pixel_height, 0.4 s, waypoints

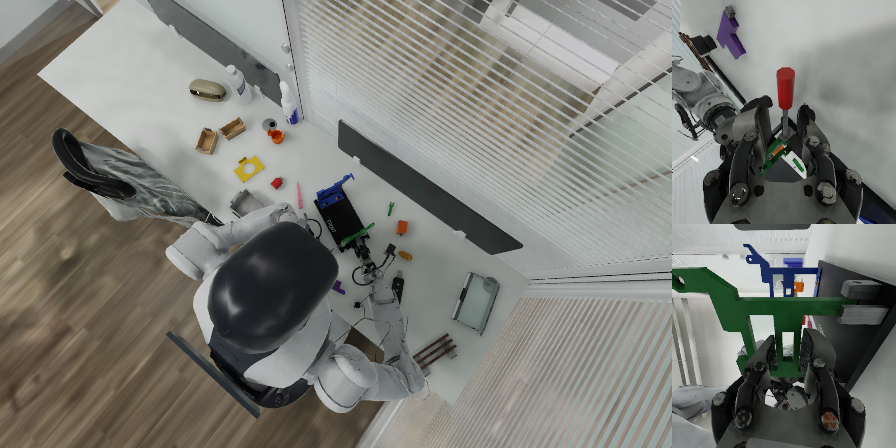R 91 1227 214, -37 1 93, 1 100 0, 29. L -40 1282 160, 55 68 -48, -33 71 62, 26. Camera 1312, 1 98 22, 100 -1 0

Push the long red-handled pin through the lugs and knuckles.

R357238085500500500498 L314259029500500500502
